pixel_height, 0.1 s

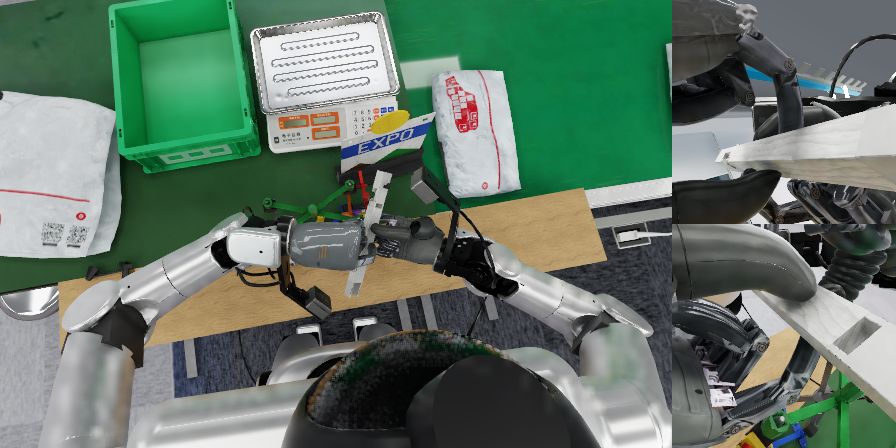R 57 674 151, -88 -37 -30, -48 76 45, 14, tips 63 144 97, 66 139 130, 26 100 80, 23 99 84, 8 124 87. L 52 692 120, 76 51 40, -64 64 42, 13, tips 37 -137 103, 22 -133 143, -11 -109 87, -17 -111 85, -26 -133 88. Camera 1008, 0 98 22, 100 0 0

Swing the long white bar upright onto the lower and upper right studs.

R375226335502501499486t500500500r500500500 L367244317500500500514t500500500i500500500m500500500
